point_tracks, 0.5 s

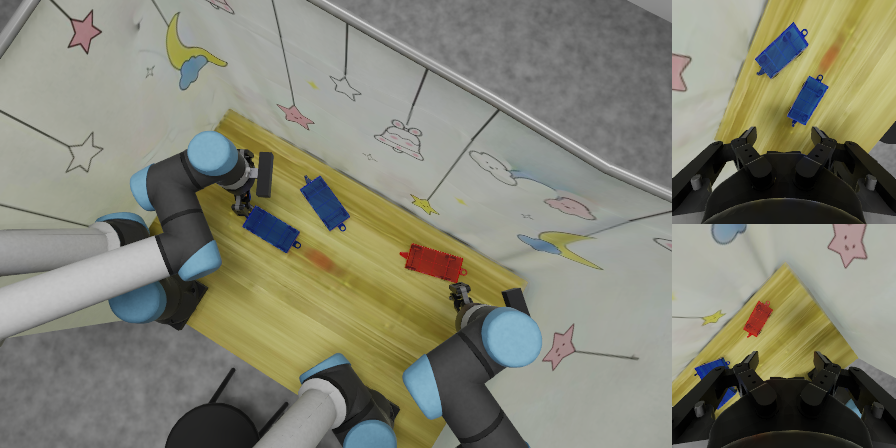R 253 192 843, 6 14 99, 27 95 -15, 85. L -206 -85 1008, 3 14 99, -6 99 -13, 85. Camera 1202, -1 -15 -99
0: (478.2, 325.2, 0.724)
1: (453.5, 293.8, 0.851)
2: (470.0, 345.2, 0.835)
10: (236.9, 176.2, 0.889)
11: (248.3, 210.1, 1.001)
12: (252.0, 167.4, 1.015)

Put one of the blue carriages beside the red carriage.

0: (478.1, 325.2, 0.724)
1: (453.5, 293.8, 0.851)
2: (470.0, 345.2, 0.835)
10: (262.1, 220.2, 1.015)
11: (259.8, 243.9, 1.127)
12: (280.4, 210.9, 1.140)
